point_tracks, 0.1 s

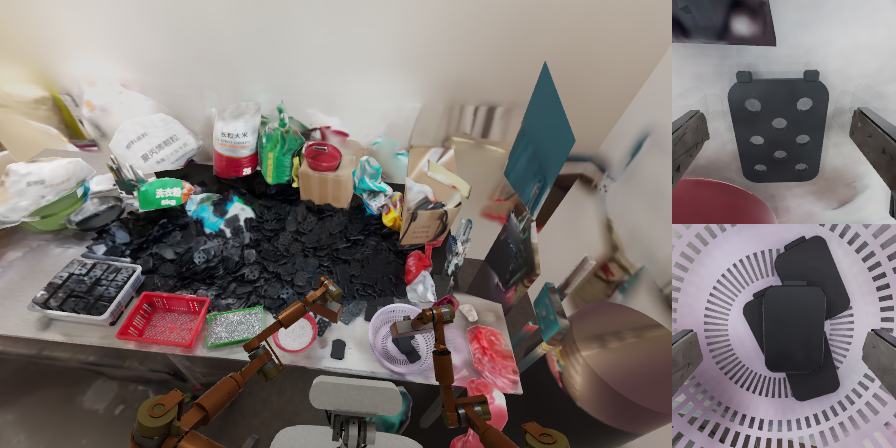R 283 444 1265, -6 51 86, 99 -10 13, 74. L -57 430 1390, -4 74 67, 88 35 -33, 68. Camera 1322, 1 -70 -71
0: (413.6, 326.7, 1.162)
1: (394.5, 335.1, 1.259)
2: (416.7, 331.7, 1.271)
10: (323.6, 305.1, 1.309)
11: (331.8, 324.8, 1.375)
12: (314.8, 315.9, 1.404)

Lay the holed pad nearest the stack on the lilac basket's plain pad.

0: (413.6, 326.5, 1.157)
1: (394.4, 334.6, 1.255)
2: (416.5, 331.2, 1.267)
10: (323.3, 305.4, 1.311)
11: (331.4, 324.7, 1.378)
12: (314.7, 316.1, 1.406)
